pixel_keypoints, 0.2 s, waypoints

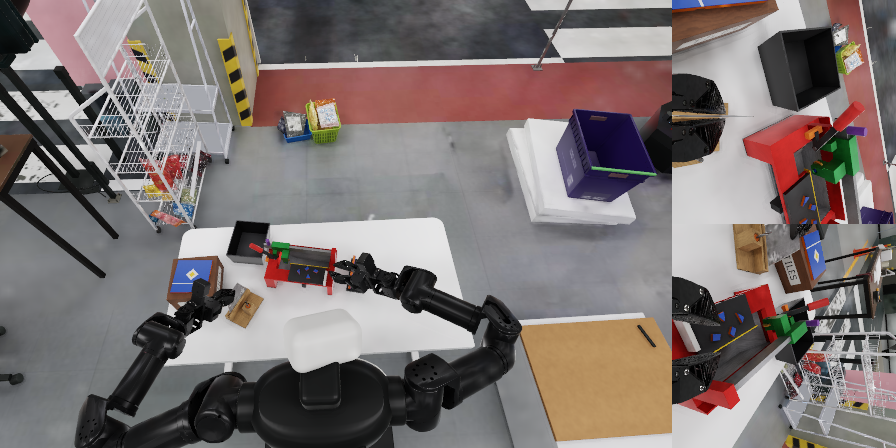R -10 166 1347, -74 -14 65, 54 -70 46, 27. L -387 254 1364, 37 -23 90, 89 37 -27, 2. Camera 1424, 0 -55 -84

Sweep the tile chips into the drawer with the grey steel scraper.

R534582496503581492511563497 L372606483399584477397583476
